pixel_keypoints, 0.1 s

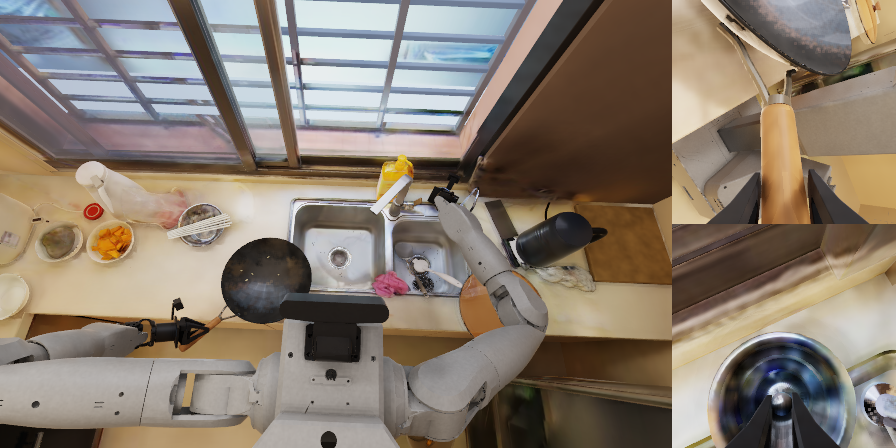R 440 -112 1373, 25 -17 95, 89 43 -16, 13. L -433 346 1091, 86 7 51, 50 13 -86, 29. Camera 1281, 1 -37 -93

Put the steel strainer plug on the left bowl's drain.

R607465502602459501607462503 L316665499357659511357656489
